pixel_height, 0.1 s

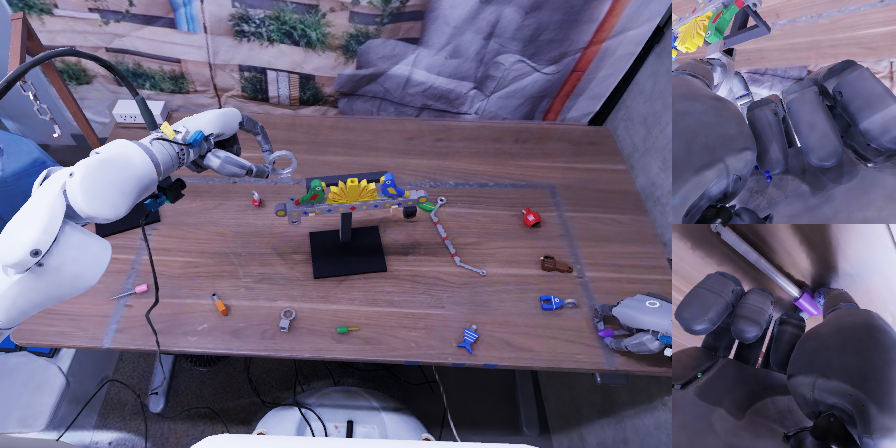R 560 872 337, -7 100 0, 9 1 -100, 14, tips -45 -153 236, -44 -175 237, -19 -135 143, 4 -133 146, 21 -137 140. L -100 502 471, 47 88 3, -17 6 98, 5, tips -74 159 212, -75 173 214, -35 141 113, -14 141 110, 7 145 107. Camera 881, 0 81 58, 100 0 0

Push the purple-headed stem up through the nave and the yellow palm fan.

R605334015499500500486i500499500m500500500r500500500 L272165379500500500495t500500500i500500500l500500500
